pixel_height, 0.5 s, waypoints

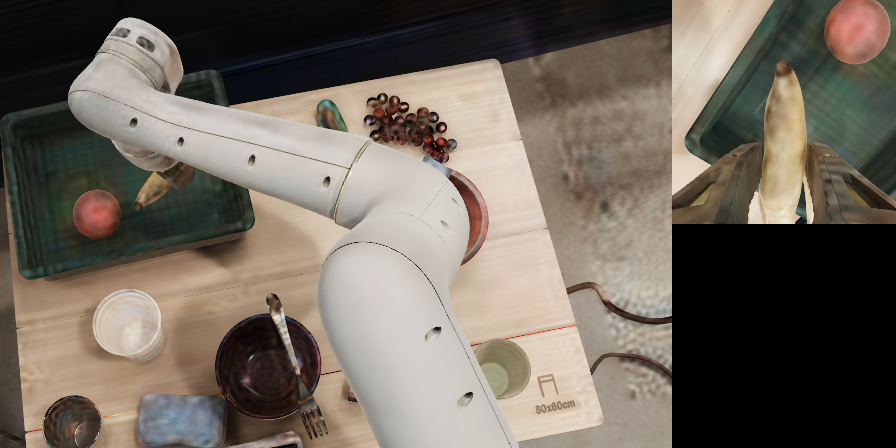R -221 1179 509, 0 100 1, -77 -1 64, 33. Camera 1331, 0 94 34, 100 0 0

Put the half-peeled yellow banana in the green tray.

R156181106499499499467
